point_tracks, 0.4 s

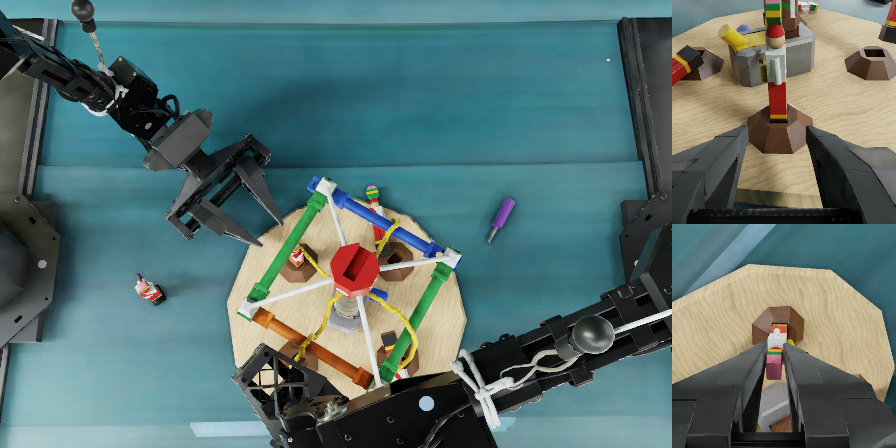R -49 190 625, -27 16 95, -71 -70 -9, 9. L -89 6 749, 73 69 -3, -68 71 -19, 34. Camera 775, 1 -28 -96
0: (317.1, 421.5, 0.511)
1: (299.4, 412.6, 0.626)
2: (279.7, 394.1, 0.624)
10: (197.9, 164.1, 0.753)
11: (250.9, 243.8, 0.744)
12: (280.5, 213.9, 0.754)

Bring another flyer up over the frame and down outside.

0: (317.1, 421.6, 0.512)
1: (297.2, 410.5, 0.626)
2: (281.9, 396.1, 0.624)
10: (208.4, 171.0, 0.759)
11: (259.3, 251.3, 0.749)
12: (289.6, 221.6, 0.760)
